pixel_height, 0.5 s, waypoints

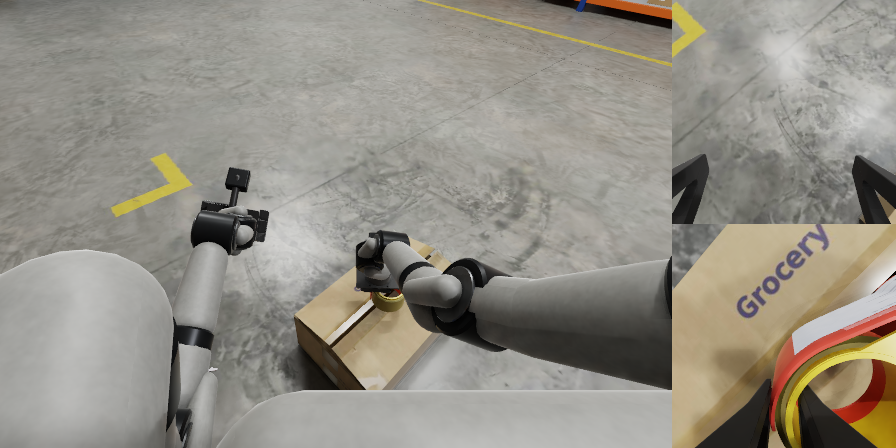R 107 724 474, 1 97 25, 100 0 -3, 17. L -214 539 531, -11 65 76, 98 20 -3, 89. Base. Camera 1002, 1 72 69, 100 -1 0

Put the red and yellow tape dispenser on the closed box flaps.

R369286277499499501483 L239219463500500500500 B500500500
